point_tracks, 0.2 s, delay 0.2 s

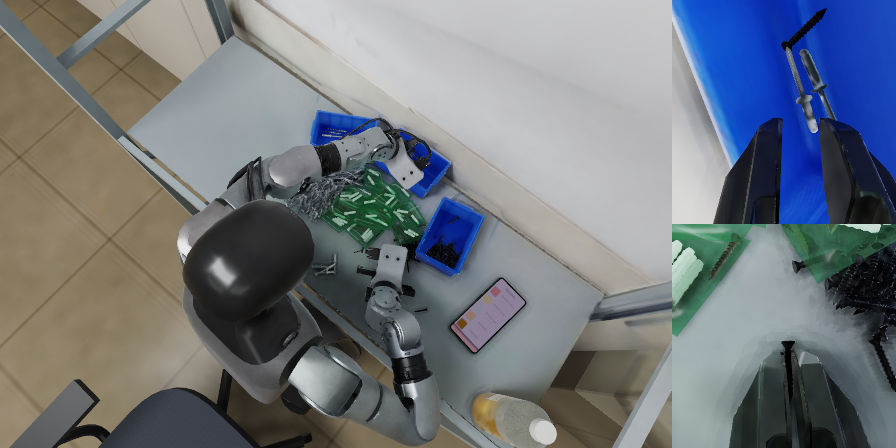R 110 82 887, 16 -44 89, 97 22 -6, 2. L 162 -161 943, 52 -4 85, -70 55 46, 16. Camera 881, 0 -30 -95
0: (384.4, 296.0, 0.781)
1: (382.5, 261.5, 0.888)
2: (392.5, 263.9, 0.887)
10: (385.3, 146.6, 0.841)
11: (401.4, 157.7, 0.951)
12: (413.8, 147.8, 0.935)

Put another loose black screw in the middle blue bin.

0: (386.9, 291.8, 0.748)
1: (384.8, 257.8, 0.856)
2: (394.5, 259.4, 0.854)
10: (371.2, 136.0, 0.777)
11: (385.5, 156.2, 0.890)
12: (400.3, 147.0, 0.876)
